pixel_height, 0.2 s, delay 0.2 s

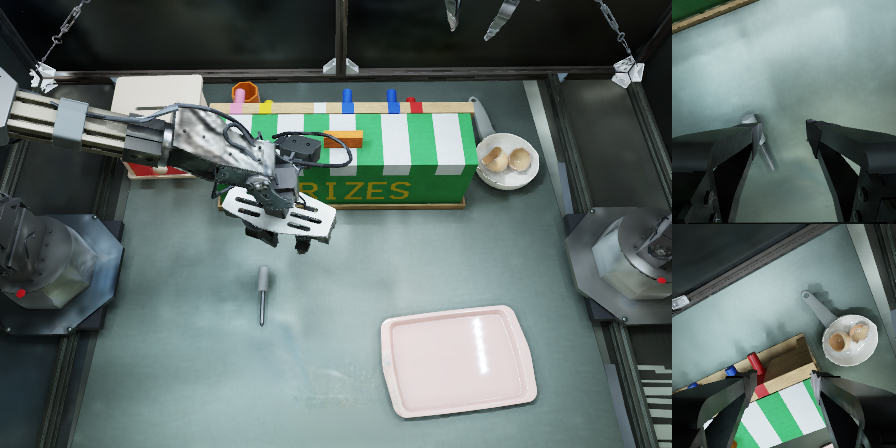R 208 528 592, -1 100 1, 90 1 -43, 45. L -70 676 302, 7 100 3, 95 -6 -31, 34. Camera 770, 0 90 44, 100 -1 0

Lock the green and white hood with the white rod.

R472029242500500500499 L276251080501486502499
